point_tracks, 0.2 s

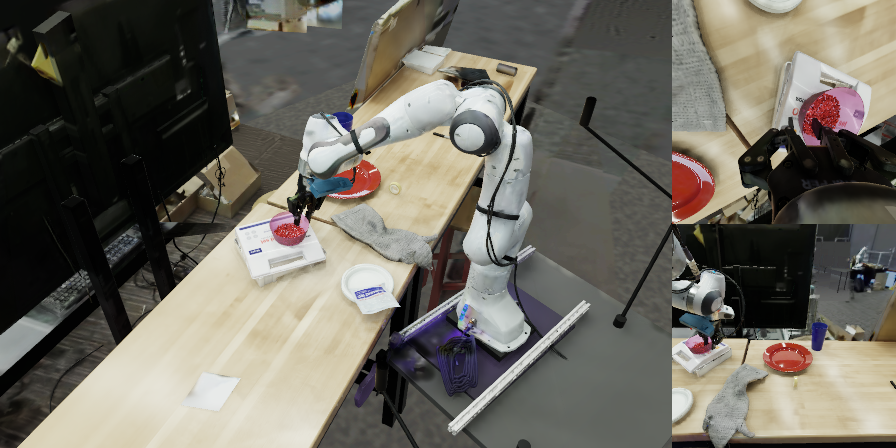R -103 -11 1750, -20 85 50, -74 20 -64, 38. Camera 1231, 0 -76 -65
0: (309.2, 186.1, 1.691)
1: (309.6, 218.7, 1.769)
2: (294.9, 222.4, 1.731)

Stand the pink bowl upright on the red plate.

0: (310.8, 187.0, 1.690)
1: (306.5, 220.7, 1.756)
2: (301.4, 222.0, 1.743)
